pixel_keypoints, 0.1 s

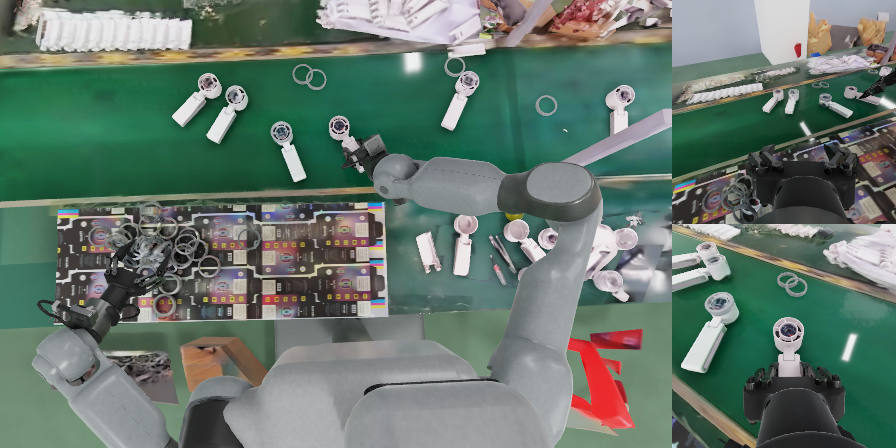R 40 -220 1253, -31 -37 87, 84 -55 7, 36. L -421 55 1026, 26 -69 68, 95 32 -4, 89. Camera 1237, 0 -13 -99

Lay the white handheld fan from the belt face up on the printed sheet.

R531393479509383481520373480
